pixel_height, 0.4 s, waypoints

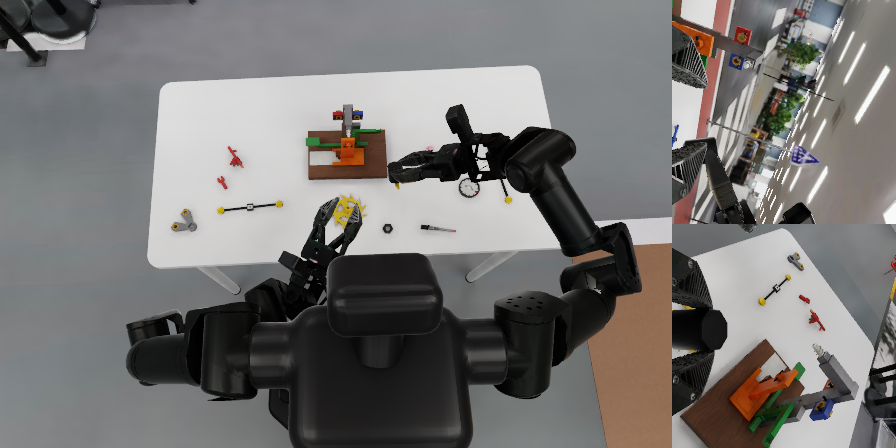R 140 1041 470, -80 59 15, 45 40 80, 36. L 19 1029 378, 43 -11 90, 83 -35 -44, 49. Camera 1250, -1 95 30, 100 1 0

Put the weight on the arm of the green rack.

R379173227484517510464 L349202221501495494501
